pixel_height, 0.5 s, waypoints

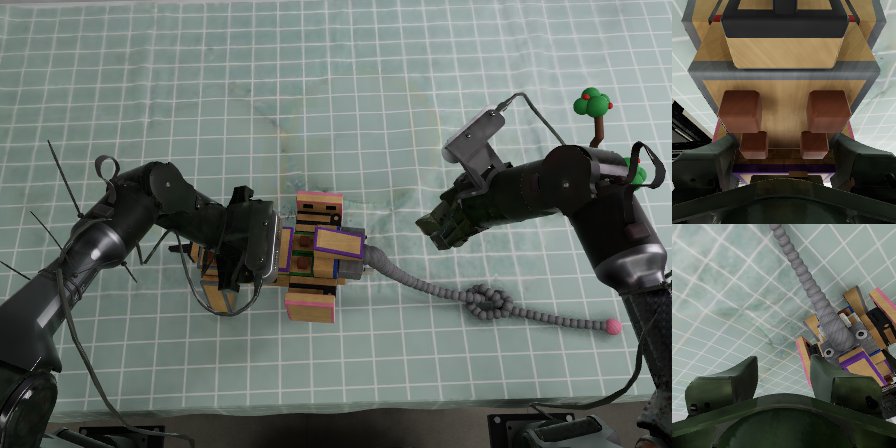R 129 653 284, -46 86 22, -66 -18 -73, 45. L -94 748 259, 52 86 -4, 8 0 100, 63. Camera 856, 0 93 38, 100 0 0

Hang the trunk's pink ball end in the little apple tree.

R482221170486545489501 L261244122500490502459
